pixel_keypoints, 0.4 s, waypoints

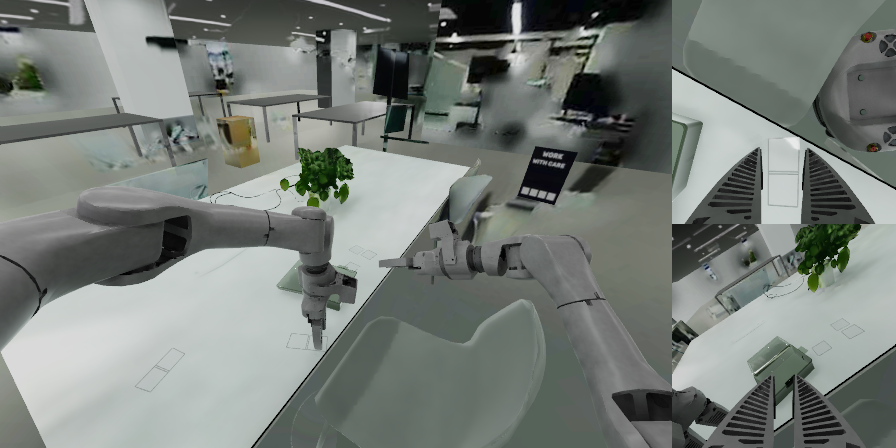R 145 114 774, -67 15 72, 74 14 66, 24. L -43 305 742, 1 87 50, -11 49 -86, 55. Base. Camera 670, 0 -87 -50

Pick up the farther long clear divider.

R588556499544559496556560503 L482620501481687496487648506 B500500500
